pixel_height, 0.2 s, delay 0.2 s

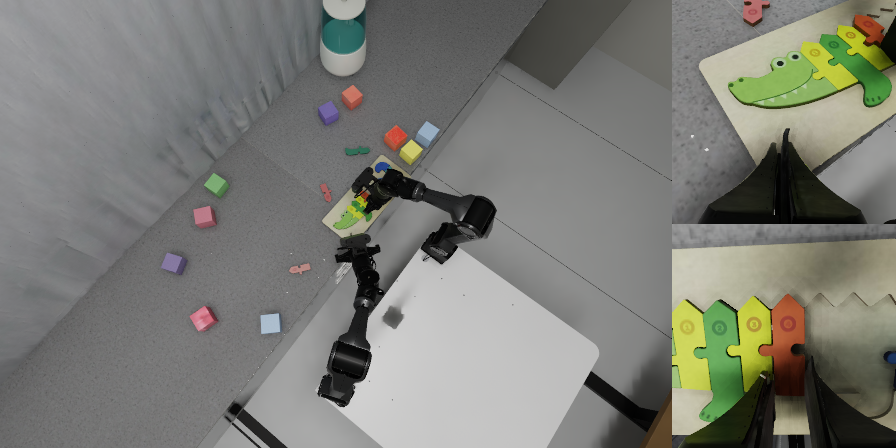R 127 1343 464, -17 98 12, 65 2 76, 19. L 52 1348 327, -23 63 74, 97 5 25, 0. Camera 1365, 0 96 27, 100 0 0

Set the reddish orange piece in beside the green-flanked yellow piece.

R374201022500500499515 L352241015499499500500
